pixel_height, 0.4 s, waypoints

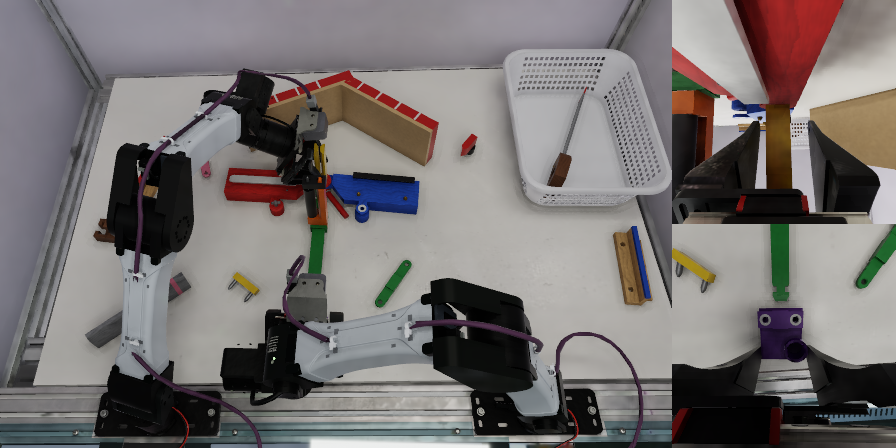R -74 902 277, 4 77 64, 100 0 -6, 69. L -55 865 618, 86 50 -6, 8 -3 100, 50. Camera 929, -3 87 50, 100 3 0

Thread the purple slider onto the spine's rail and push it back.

R309348027500500500458 L324172055497499500501
